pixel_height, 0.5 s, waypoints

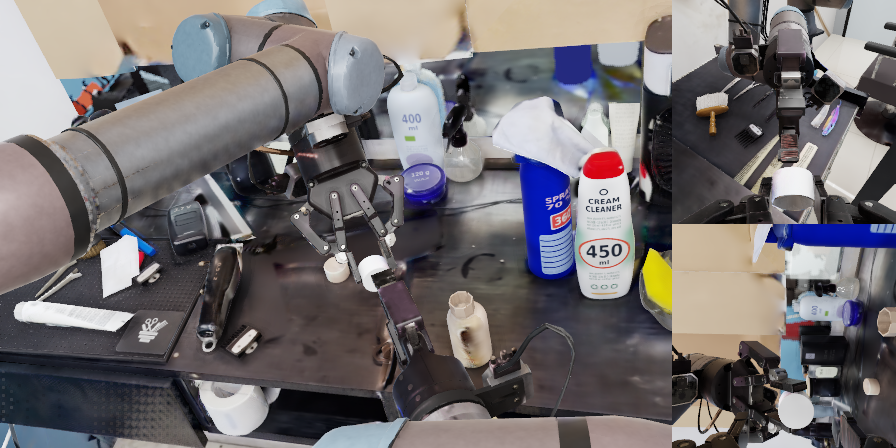R -92 649 591, -28 0 96, 0 100 0, 73. L -109 650 646, 20 71 -68, -96 1 -28, 35. Camera 844, -15 66 74, 97 23 0

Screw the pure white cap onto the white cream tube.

R380278192502500500479 L372267195500500500465
